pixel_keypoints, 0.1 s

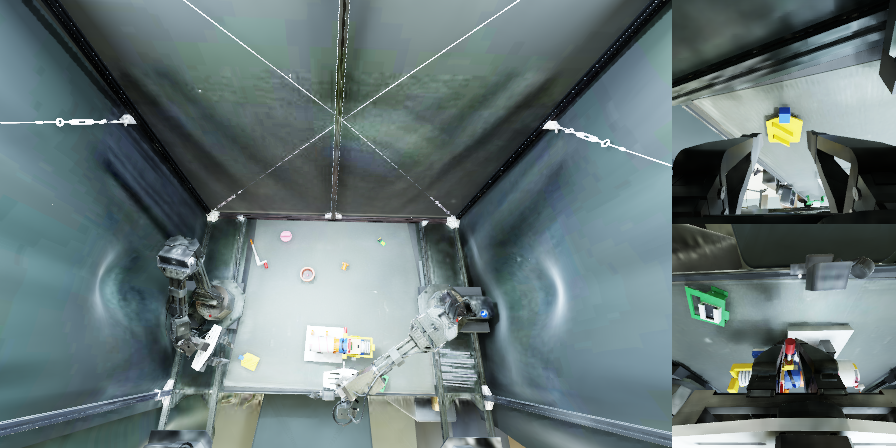R 29 541 1028, -6 28 96, -100 -7 -4, 12. L -405 493 1064, 44 54 72, 36 -84 41, 38. Camera 1252, 3 -43 -90

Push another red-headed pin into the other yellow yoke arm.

R511729505510718504504717505 L370683500399680502389708498
